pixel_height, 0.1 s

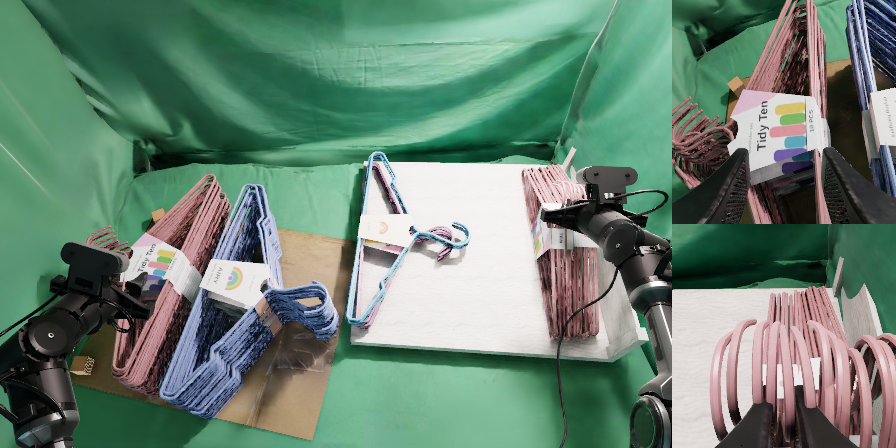R 391 692 466, 7 63 78, 100 1 -10, 9. L -384 606 309, 0 62 79, 93 29 -22, 40. Camera 910, -7 84 54, 100 8 0

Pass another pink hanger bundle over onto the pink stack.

R581190265504499499491 L145276322504523511499
